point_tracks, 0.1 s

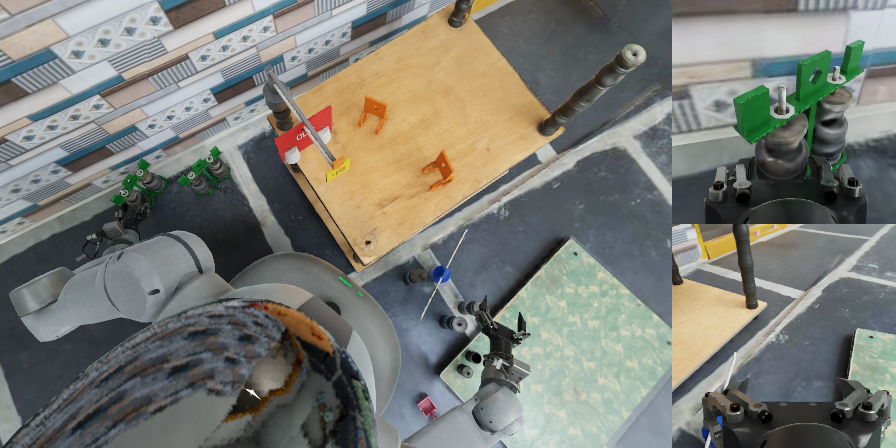R 450 218 994, 36 -60 71, 89 44 -7, 97. L -678 -83 1249, -25 -64 73, 95 -30 7, 58. Camera 1257, 0 -21 -98
0: (501.0, 341.6, 0.909)
1: (482.7, 294.8, 0.999)
2: (522.8, 314.5, 0.990)
10: (130.8, 221.9, 1.162)
11: (147.5, 196.2, 1.252)
12: (124.8, 202.8, 1.246)

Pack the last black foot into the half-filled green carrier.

10: (130.5, 221.8, 1.161)
11: (141.6, 197.9, 1.250)
12: (130.7, 201.1, 1.248)
